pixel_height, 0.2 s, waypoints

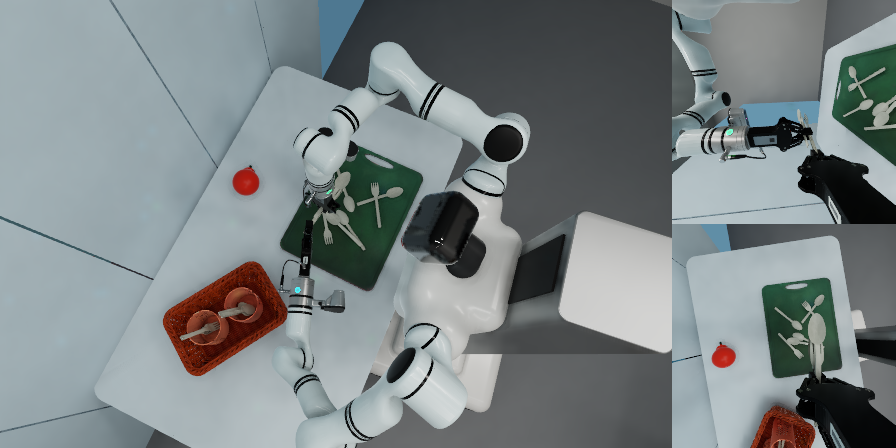R -33 1050 357, 0 100 0, 82 0 -57, 9. L -68 1052 312, 8 4 100, -3 100 -3, 4. Camera 1312, 0 96 29, 100 0 0

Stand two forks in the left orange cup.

R323207261500498500491 L310225258499500501496
